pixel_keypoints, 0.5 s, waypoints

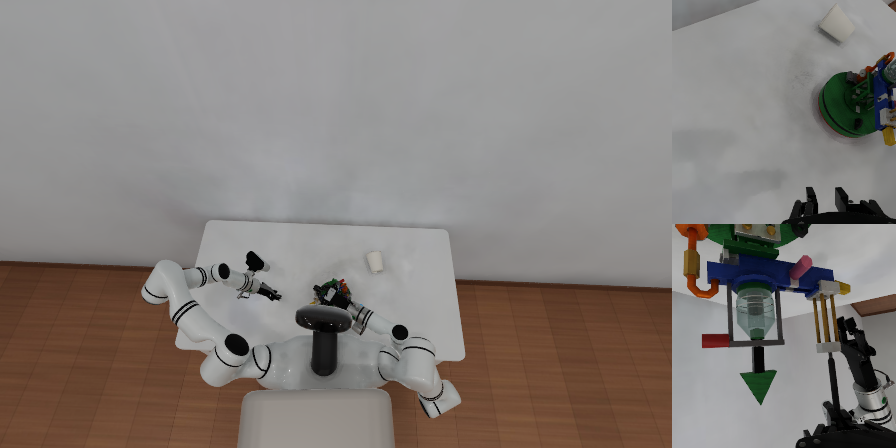R -68 232 1257, -83 -41 37, -54 72 -43, 6. L -233 274 1369, 44 37 82, 68 47 -57, 24. Camera 1473, 1 -50 -86

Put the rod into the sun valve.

R509623510482596508480601512 L422595500443609502439601498
